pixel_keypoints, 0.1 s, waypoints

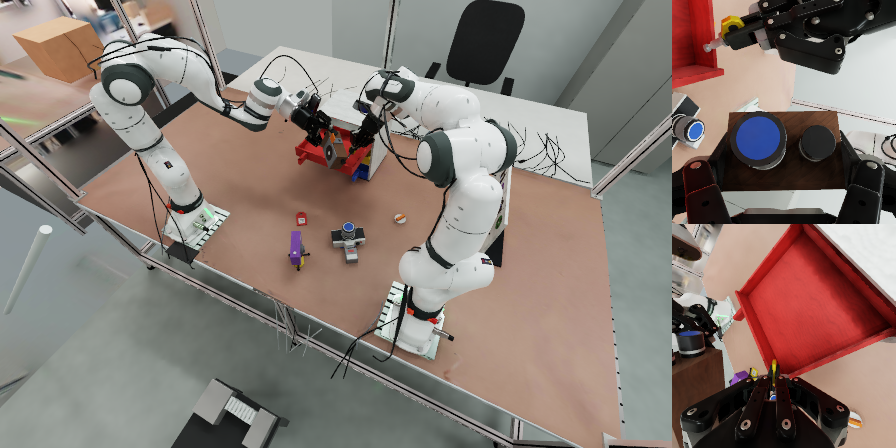R 67 -300 1168, -53 60 60, 74 -3 68, 6. L -14 -317 1087, 78 62 1, 37 -45 -81, 73. Camera 1069, 0 -59 -81

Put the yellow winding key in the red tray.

R532365531512397528514399521 L472347500499369515494384485
